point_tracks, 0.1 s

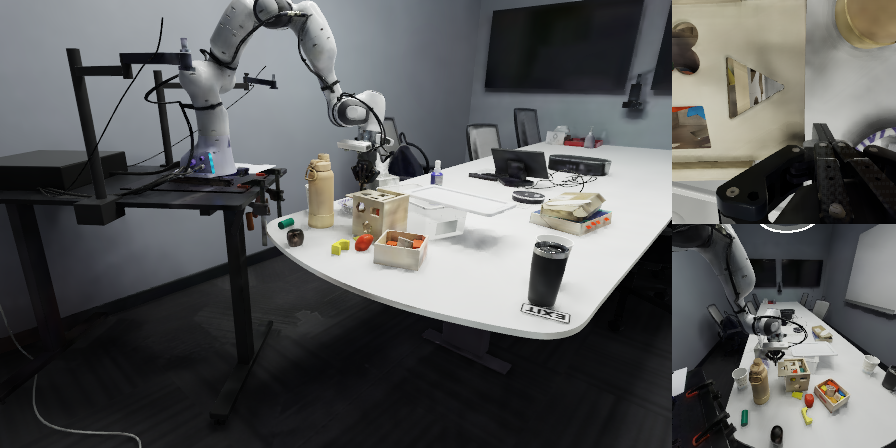R 99 -124 1488, -11 97 23, -67 -24 70, 0. Camera 490, 0 -95 -32
0: (367.0, 157.6, 1.460)
1: (364.9, 190.9, 1.481)
2: (361.0, 189.9, 1.495)

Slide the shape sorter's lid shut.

0: (372.6, 158.8, 1.441)
1: (369.8, 192.5, 1.459)
2: (365.6, 191.5, 1.473)
